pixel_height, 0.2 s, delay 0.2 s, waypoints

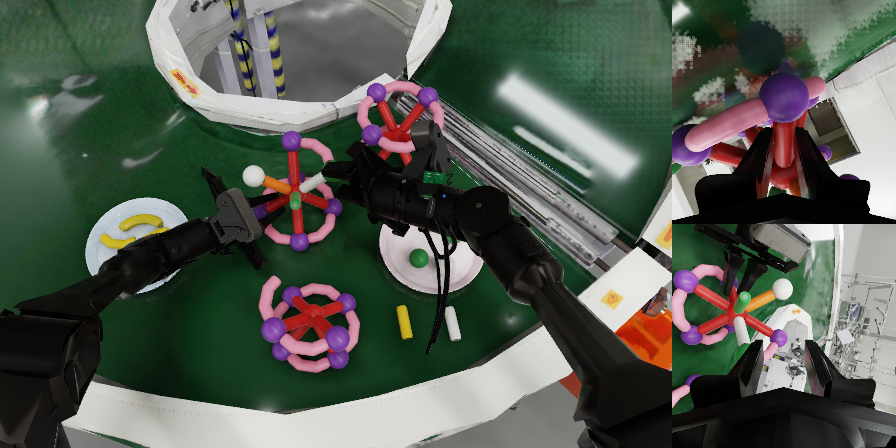R -7 623 374, -71 47 52, -40 -88 25, 37. L -109 790 428, 70 35 62, -47 -44 77, 17. Camera 838, -1 90 44, 100 1 0

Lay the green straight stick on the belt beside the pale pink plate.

R313207140444528530499 L277204048500501500483
